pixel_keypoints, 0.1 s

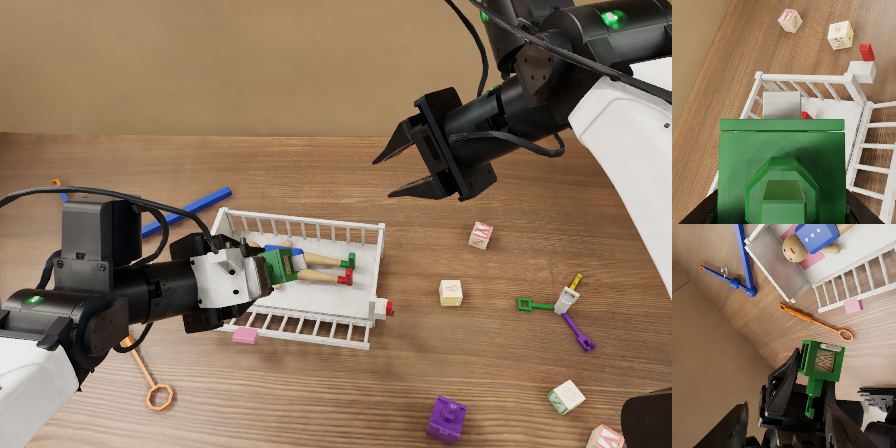R 59 -52 516, -67 30 68, 44 90 4, 34. L -92 57 582, 72 -9 68, 22 97 -10, 39. Camera 703, -4 -60 -80

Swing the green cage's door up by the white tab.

R638347510527386498546450499 L331559470437550467426492460
